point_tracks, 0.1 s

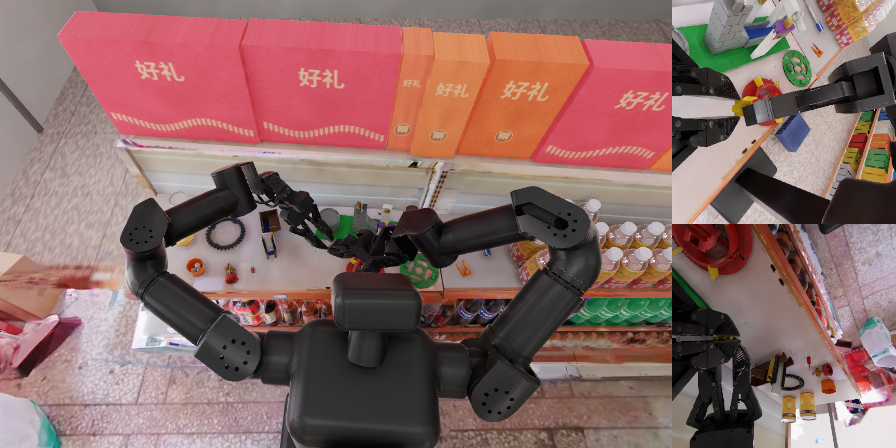R -7 71 1095, -65 8 76, -60 -66 -45, 3. L -27 54 1121, 60 66 46, -62 74 -25, 21. Camera 1088, 1 -53 -85
0: (363.2, 248.0, 1.004)
1: (335.9, 251.9, 1.100)
2: (330.9, 246.6, 1.090)
10: (300.1, 214.8, 1.066)
11: (322.3, 247.9, 1.115)
12: (331.2, 237.3, 1.126)

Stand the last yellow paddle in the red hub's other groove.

0: (363.2, 247.6, 1.004)
1: (335.7, 251.1, 1.099)
2: (331.4, 246.6, 1.091)
10: (300.2, 214.8, 1.066)
11: (323.3, 246.7, 1.117)
12: (330.3, 238.3, 1.125)
